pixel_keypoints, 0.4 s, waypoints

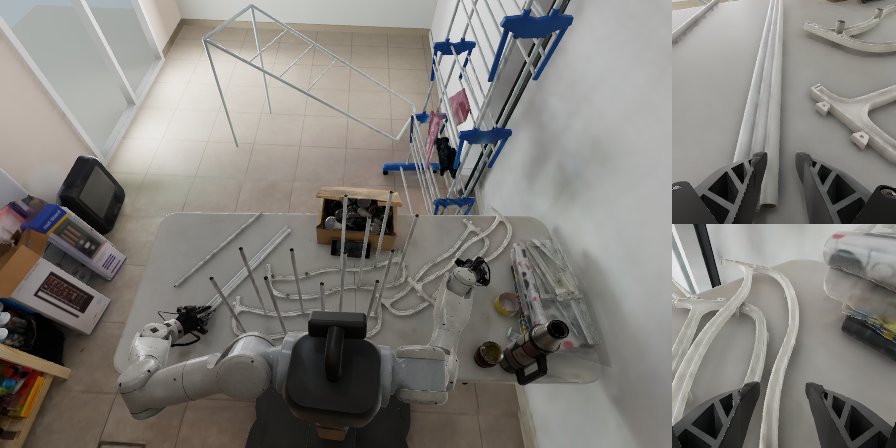R 573 173 1467, 59 -18 79, 70 59 -39, 36. L -486 334 1399, 48 -20 85, 80 50 -34, 22. Camera 1379, 1 -56 -83

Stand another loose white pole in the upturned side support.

R631576500634557500646570500 L350650507381635505372624508
